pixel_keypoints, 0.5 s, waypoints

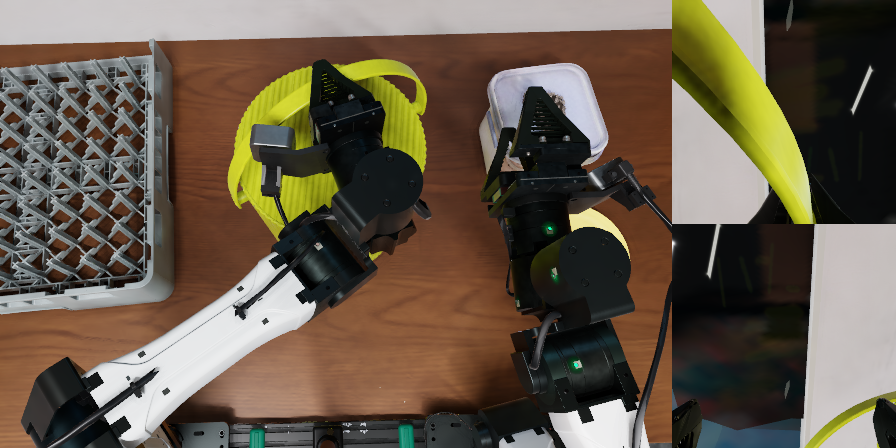R 191 -107 531, -4 -96 27, 0 27 96, 79. L -13 -160 544, -33 -90 28, 0 -29 -96, 6. Camera 885, 0 -32 -95

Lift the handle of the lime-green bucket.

R701513500703307496668377504 L531421504487267508488284498
